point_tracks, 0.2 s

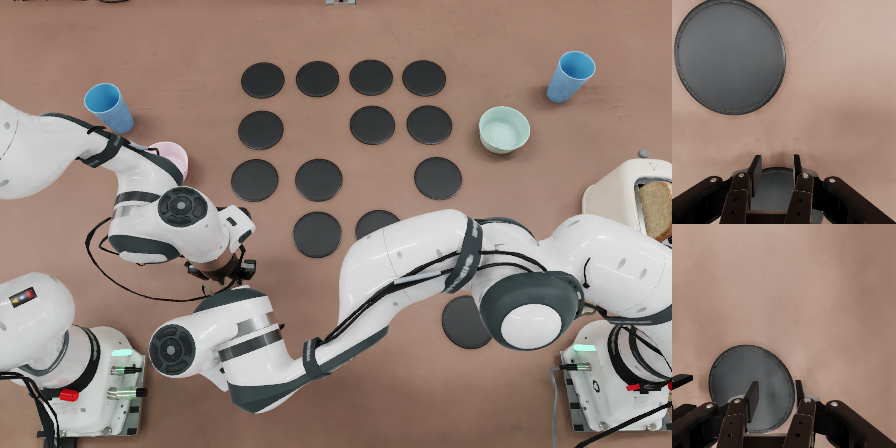R -217 228 993, 2 17 98, -1 98 -17, 42. L -228 120 1034, 1 41 91, 100 0 -2, 36. Camera 1032, -2 -36 -93
0: (216.4, 337.0, 0.874)
1: (232.5, 318.5, 0.998)
2: (231.1, 348.7, 0.987)
10: (217.6, 260.7, 0.924)
11: (243.7, 279.5, 1.033)
12: (218.1, 279.4, 1.034)

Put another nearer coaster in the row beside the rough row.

0: (216.8, 338.8, 0.875)
1: (232.7, 319.7, 0.999)
2: (231.3, 350.3, 0.988)
10: (218.3, 261.7, 0.932)
11: (244.2, 280.2, 1.041)
12: (218.7, 280.0, 1.042)
